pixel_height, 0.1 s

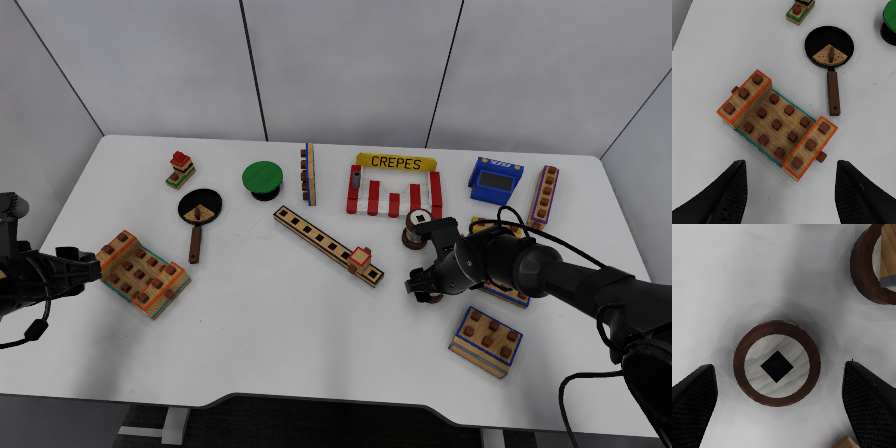R 179 653 314, -6 96 26, 97 -1 24, 67. L -337 444 241, -7 77 63, 99 0 11, 46. Camera 695, 0 83 56, 100 0 0

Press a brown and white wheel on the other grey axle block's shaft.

R436283042499502500501 L066264251500500500501
